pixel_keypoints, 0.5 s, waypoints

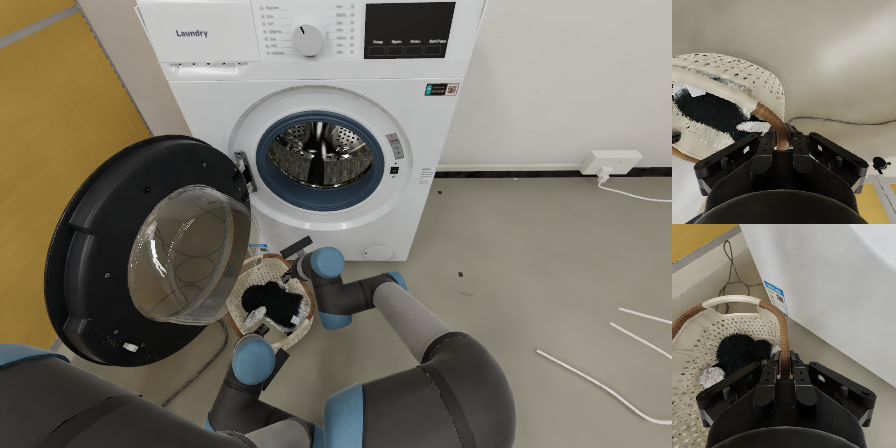R -140 154 931, -43 22 87, 76 -44 49, 14. L -242 332 790, -32 27 91, -58 70 -42, 13. Camera 981, -3 -61 -79

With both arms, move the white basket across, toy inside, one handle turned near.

R470560483454568489459563482 L413684483409681489414671482
